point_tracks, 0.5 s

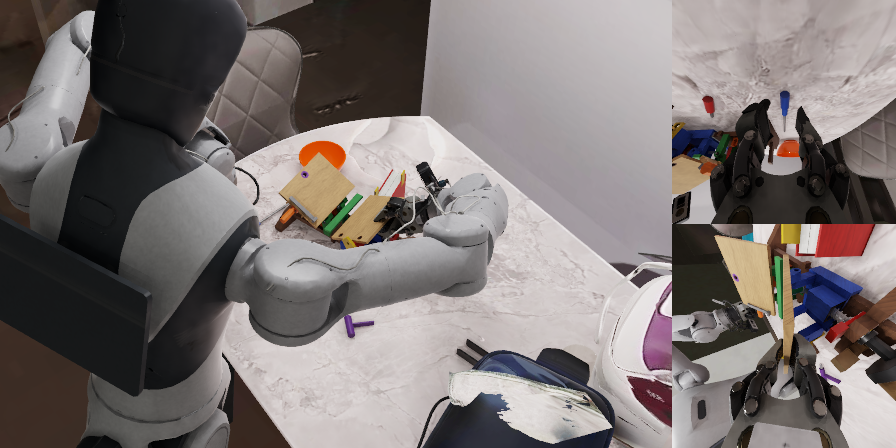R 90 -8 1757, -75 11 65, 50 74 44, 8. L -218 -1 1872, 16 56 81, -72 -50 49, 32. Camera 1398, 0 -69 -72
0: (425.3, 213.4, 1.679)
1: (375.5, 215.5, 1.751)
2: (381.8, 225.2, 1.764)
10: (223.8, 192.1, 1.774)
11: (230.8, 218.1, 1.884)
12: (246.1, 229.5, 1.859)

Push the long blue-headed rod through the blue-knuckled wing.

0: (425.3, 213.4, 1.679)
1: (376.3, 216.9, 1.753)
2: (380.9, 224.0, 1.762)
10: (224.8, 194.6, 1.782)
11: (231.6, 220.2, 1.892)
12: (247.0, 231.8, 1.867)
